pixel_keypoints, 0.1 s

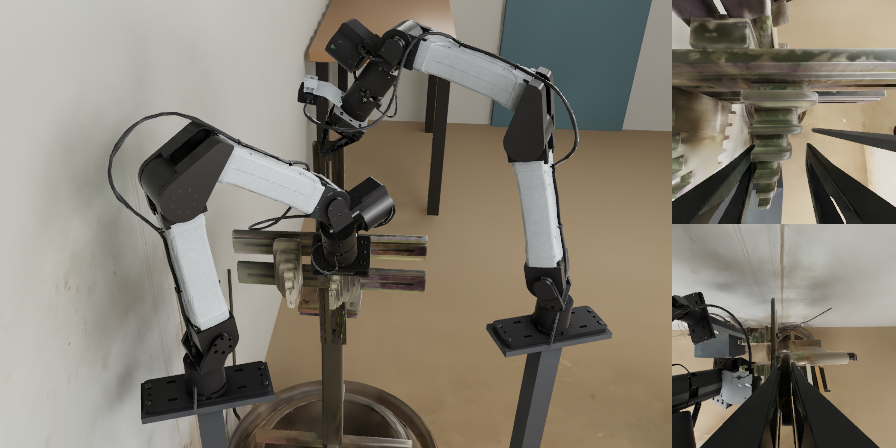R -19 -140 1236, -55 67 50, 10 -54 83, 12. L 13 88 1258, 6 45 89, 100 3 -8, 51. Camera 1763, 0 -86 -51

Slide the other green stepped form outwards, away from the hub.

R527311500489390502491381498 L503536508525580506485576507
